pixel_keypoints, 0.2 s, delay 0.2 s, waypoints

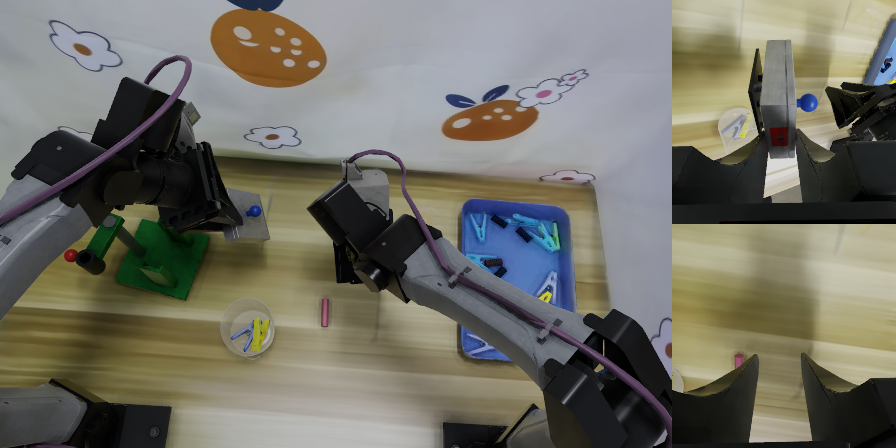R 36 61 820, -8 -7 99, 99 -8 8, 37. L -148 -8 721, 41 7 91, 88 -31 -37, 23. Camera 862, 1 -37 -93

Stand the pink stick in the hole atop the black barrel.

R517565503494576502527575501 L298460472360496489347498473
